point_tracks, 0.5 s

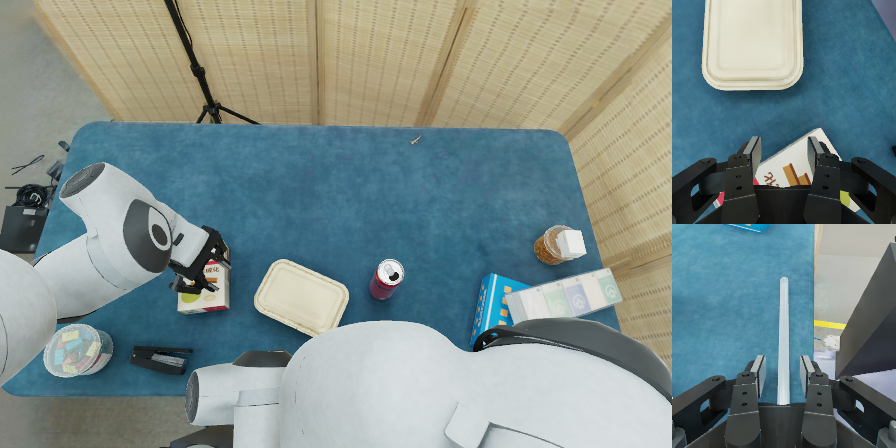R 20 324 742, 70 22 68, 10 91 -40, 32. L -248 107 746, 29 51 81, -41 83 -38, 41. Camera 840, 2 -40 -92
0: (301.2, 384.7, 0.661)
1: (344.2, 366.4, 0.753)
2: (347.0, 393.5, 0.732)
10: (180.7, 249.0, 0.649)
11: (209.5, 288.3, 0.734)
12: (225.2, 262.4, 0.757)

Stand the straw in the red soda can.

0: (300.3, 385.0, 0.665)
1: (342.3, 367.0, 0.758)
2: (344.9, 394.1, 0.737)
10: (180.7, 249.1, 0.649)
11: (209.5, 288.4, 0.734)
12: (225.3, 262.4, 0.757)
